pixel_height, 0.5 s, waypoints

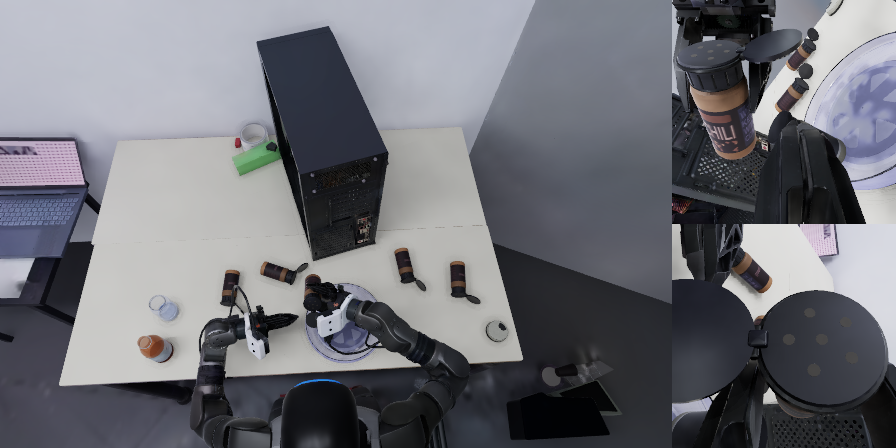R -65 932 311, -85 33 42, -4 -82 57, 41. L -114 971 266, 96 12 24, 4 82 -57, 0. Camera 1117, -1 88 47, 100 1 0

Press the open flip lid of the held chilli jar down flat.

R312295186500500500459 L310318148500500499500
